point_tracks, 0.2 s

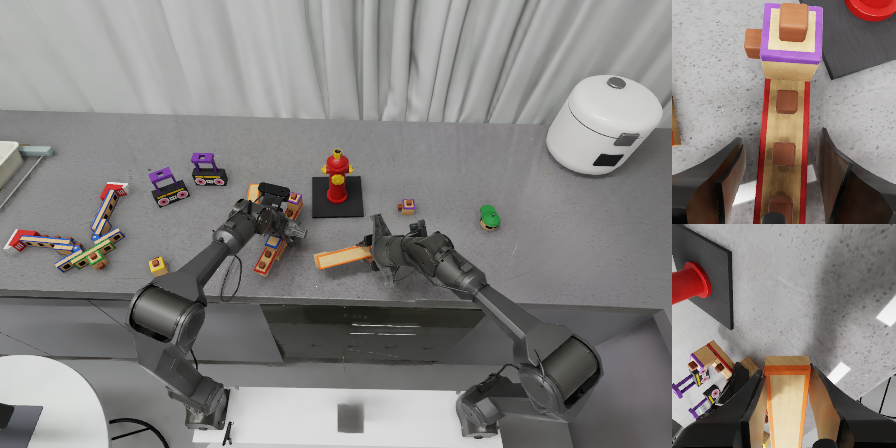R 71 61 882, -44 5 90, 23 97 6, 31. L -132 7 988, 16 9 98, 94 29 -18, 55. Camera 870, 0 -55 -83
0: (398.2, 251.7, 0.774)
1: (364.9, 240.1, 0.880)
2: (369.9, 261.7, 0.883)
10: (268.7, 222.5, 0.870)
11: (297.9, 231.1, 0.982)
12: (270.7, 222.5, 0.995)

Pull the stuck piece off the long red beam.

0: (398.2, 251.8, 0.774)
1: (366.5, 246.7, 0.881)
2: (368.4, 255.3, 0.882)
10: (268.7, 222.4, 0.870)
11: (297.2, 230.8, 0.982)
12: (271.4, 222.5, 0.995)
